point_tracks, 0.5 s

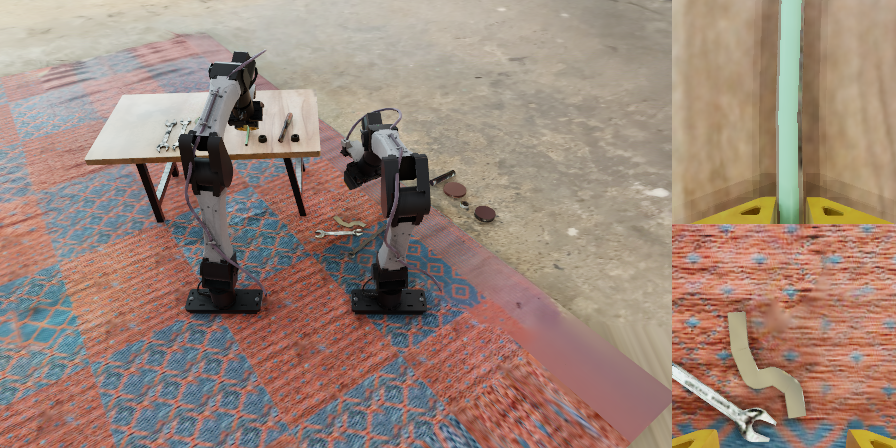R 66 -126 1331, -26 39 89, 82 -41 41, 41. L -255 -284 1310, -3 31 95, 100 -6 5, 8. Camera 990, 0 -73 -68
0: (371.3, 160.8, 1.225)
1: (349.9, 185.3, 1.319)
2: (366.3, 177.7, 1.344)
10: (241.4, 103.3, 1.196)
11: (253.4, 126.3, 1.311)
12: (243.7, 126.7, 1.309)

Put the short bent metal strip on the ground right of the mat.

0: (370.9, 163.6, 1.232)
1: (349.6, 188.8, 1.323)
2: (365.8, 181.3, 1.349)
10: (242.0, 102.4, 1.196)
11: (252.8, 125.4, 1.311)
12: (244.7, 125.6, 1.310)
